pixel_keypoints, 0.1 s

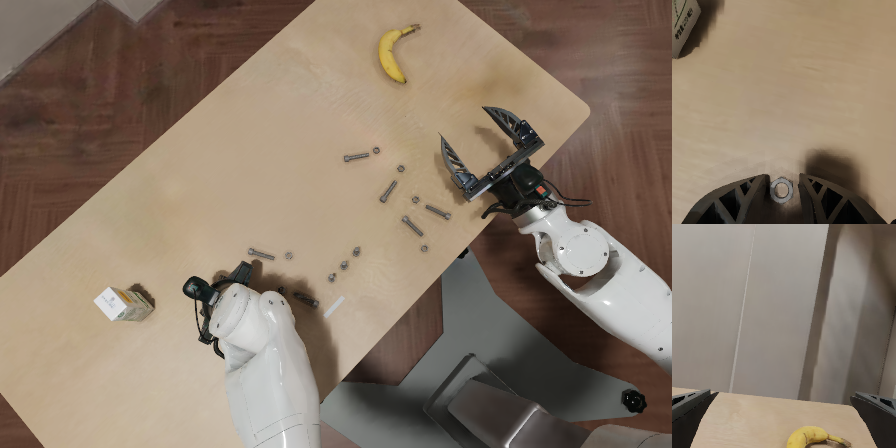R 214 -153 762, -62 -78 8, 78 -62 -3, 79. L -224 132 873, -44 -3 90, 46 -87 19, 18. Camera 892, -1 -23 -97

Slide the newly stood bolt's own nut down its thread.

L396623501385596500378615502
